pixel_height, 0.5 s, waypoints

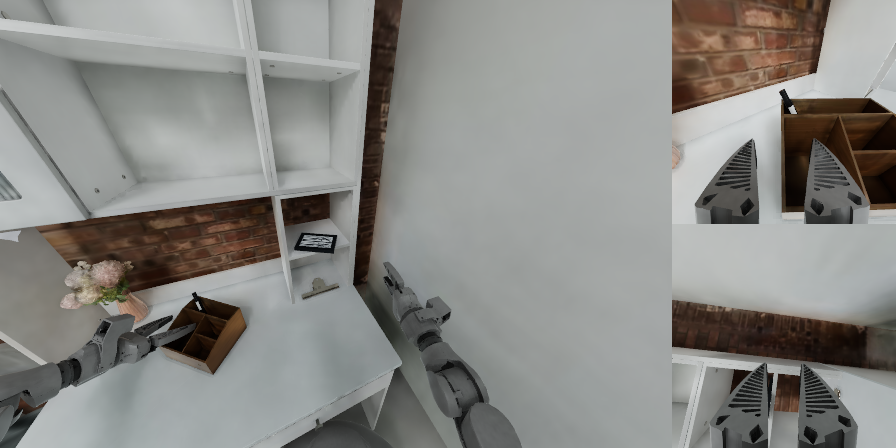R 184 472 490, -17 5 98, 12 99 -3, 58. L -547 640 407, 24 53 81, 96 0 -28, 97. Base. Camera 716, 0 49 87, 100 -1 0

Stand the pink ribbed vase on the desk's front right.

R400281240497504493502 L180323076500500500501 B500500500
